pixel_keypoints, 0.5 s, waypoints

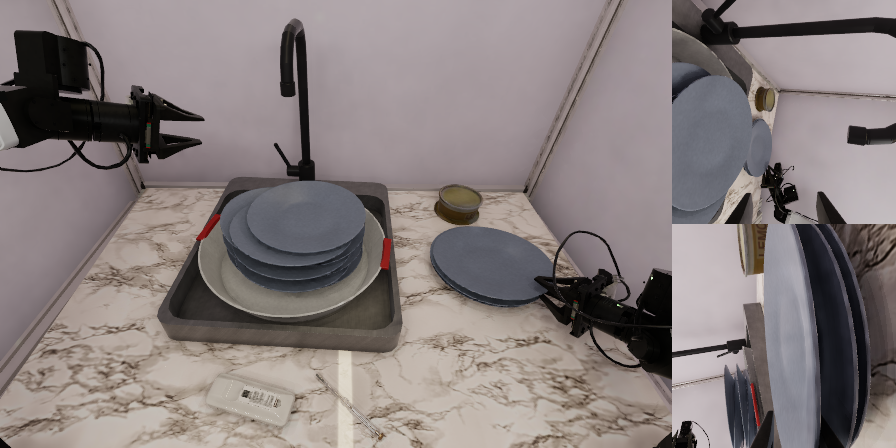R 398 120 646, -49 -29 82, 15 90 41, 23. L -238 -159 562, 77 -9 64, 29 -83 -47, 38. Camera 563, 2 -77 -64

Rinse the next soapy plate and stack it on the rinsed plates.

R776601479702571512708607490 L276349500362335500359384500
